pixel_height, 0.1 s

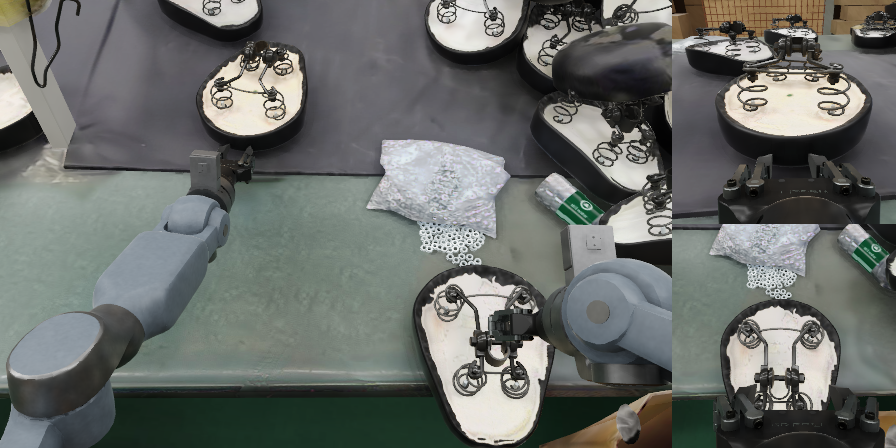R 249 740 326, 1 93 36, 100 -1 -3, 77. L -190 901 781, 9 43 90, 99 1 -10, 40. Camera 944, 0 83 56, 100 0 0

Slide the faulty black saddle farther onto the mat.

R524335199498500500501 L240147045500500500499
